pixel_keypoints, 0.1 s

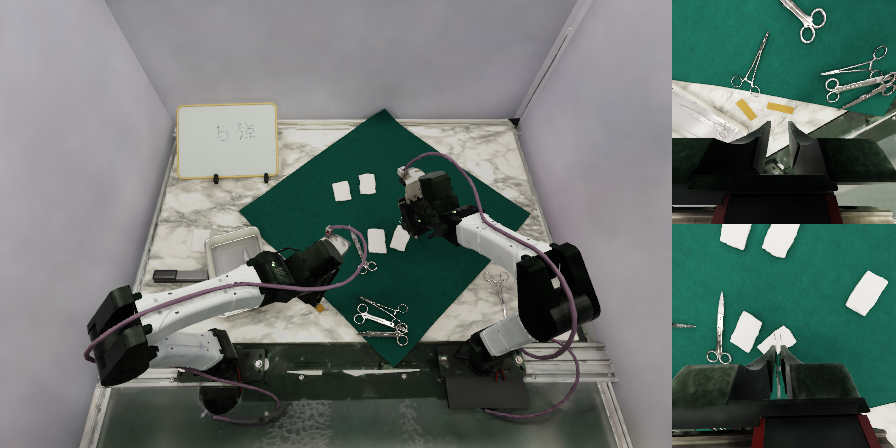R 187 -2 1009, -34 -12 93, 88 -40 27, 12. L -51 151 890, 27 6 96, 81 52 -26, 31. Camera 950, 0 -49 -87

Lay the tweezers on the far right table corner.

R614467512584455510591451506 L494616488520639474508607487
